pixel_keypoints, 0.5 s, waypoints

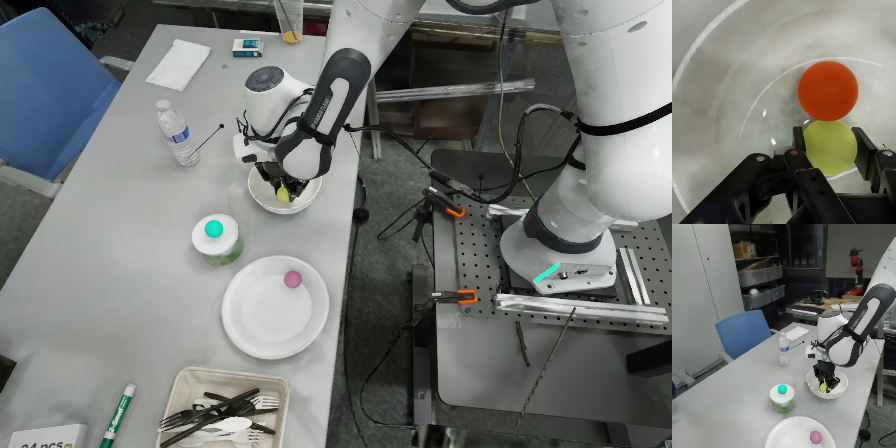R -126 -76 969, 0 51 86, 86 44 -26, 39. Camera 776, 0 -51 -86

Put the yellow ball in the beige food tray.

R436389368440442376448448386
